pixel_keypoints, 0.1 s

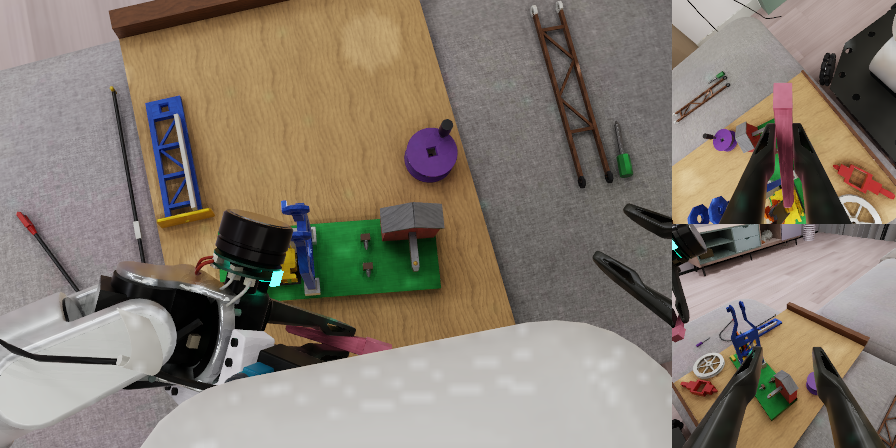R 188 11 466, -79 -50 36, 58 -80 16, 32. L 0 82 506, 76 15 63, -28 95 10, 11. Camera 781, 0 -20 -98

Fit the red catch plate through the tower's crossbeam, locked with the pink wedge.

R910680500768570501806482499 L384654585516689572523652574
